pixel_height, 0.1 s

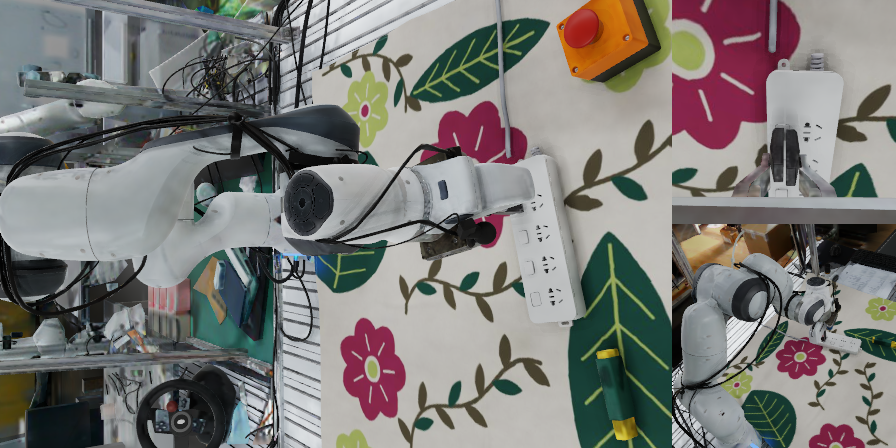R -509 628 24, -1 100 0, 97 1 24, 0. Camera 673, -83 56 0, 56 83 0

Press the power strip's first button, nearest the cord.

R517207035500500500500
